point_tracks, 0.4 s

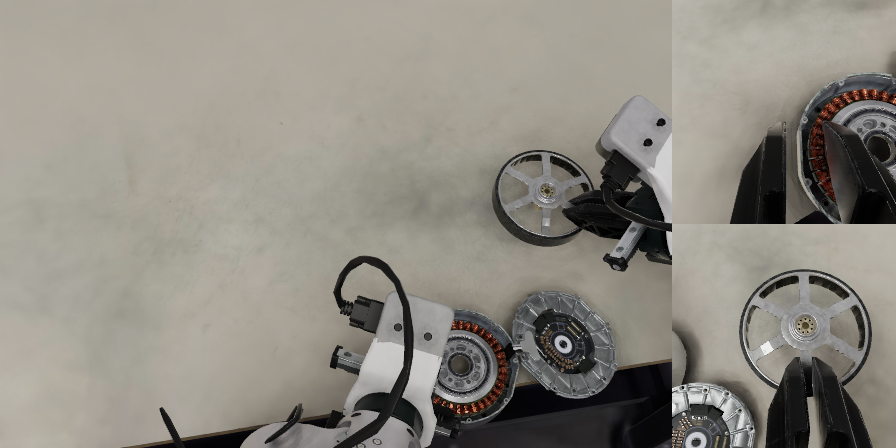R 201 -12 694, -63 -12 77, 59 -72 37, 7. L 62 95 677, 24 -39 89, 95 28 -14, 21. Camera 692, 0 -43 -90
0: (720.4, 228.1, 0.601)
1: (570.8, 221.1, 0.689)
2: (586.5, 198.3, 0.699)
10: (383.3, 432.0, 0.570)
11: (436.5, 348.8, 0.674)
12: (388.0, 333.7, 0.680)

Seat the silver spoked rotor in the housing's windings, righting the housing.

0: (704.2, 267.9, 0.577)
1: (546.9, 267.6, 0.659)
2: (555.8, 247.2, 0.667)
10: (374.6, 437.5, 0.560)
11: (435.3, 358.2, 0.663)
12: (386.1, 339.6, 0.670)
